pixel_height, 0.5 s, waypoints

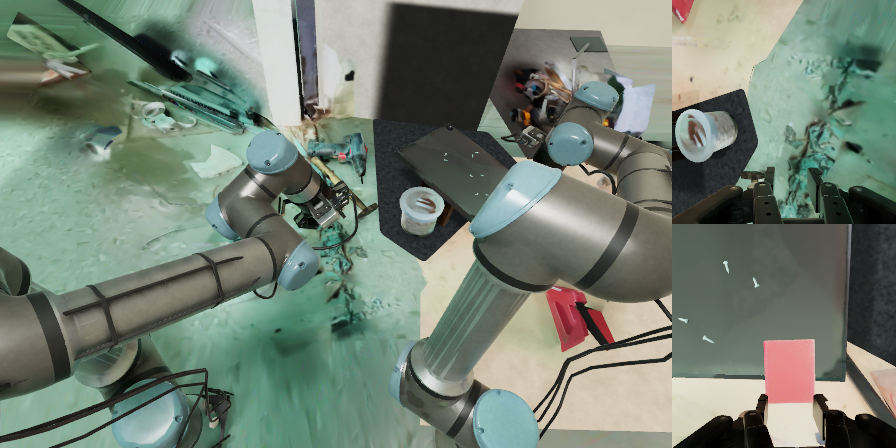R 514 813 665, -7 100 -3, 76 8 65, 46. L 13 756 543, 36 91 22, -78 42 -46, 34. Camera 966, 2 82 57, 100 -2 0

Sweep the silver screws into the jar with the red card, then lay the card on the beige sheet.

R529191171500500500460 L334218210500500500501
